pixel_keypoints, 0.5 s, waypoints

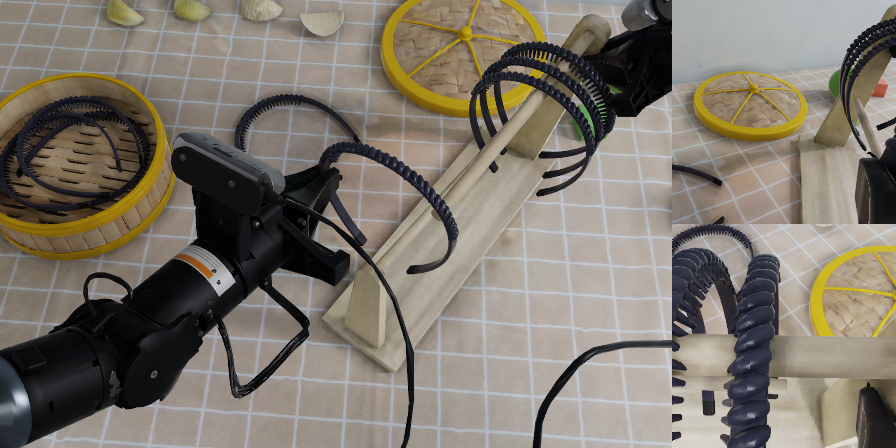R 250 -159 741, -61 -11 78, 61 -69 38, 11. L -11 -36 633, 60 -55 58, 80 43 -41, 3. Camera 753, 0 -50 -86

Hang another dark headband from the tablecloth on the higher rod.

R868245500747270501761245499 L447549587541437578524424573
